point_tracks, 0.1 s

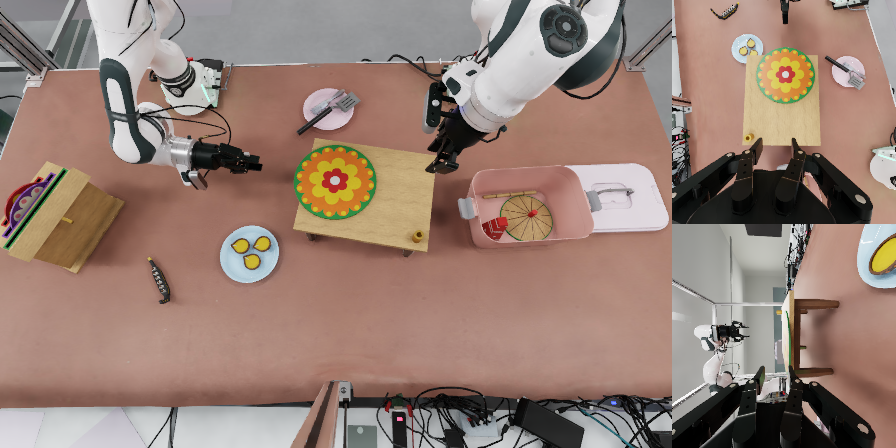R -227 -173 964, 99 15 -2, -3 32 95, 40. L 216 -146 754, -22 29 93, 18 -93 33, 50. Camera 1046, -2 -34 -94
0: (215.2, 157.5, 0.967)
1: (254.3, 158.1, 0.935)
2: (258.5, 168.5, 0.992)
10: (463.1, 129.2, 0.642)
11: (434.0, 145.3, 0.765)
12: (431.2, 172.6, 0.742)

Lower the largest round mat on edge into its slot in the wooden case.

0: (228.7, 164.3, 0.993)
1: (266.3, 165.9, 0.958)
2: (270.2, 175.8, 1.014)
10: (463.1, 129.2, 0.642)
11: (434.0, 145.5, 0.765)
12: (431.2, 172.5, 0.742)
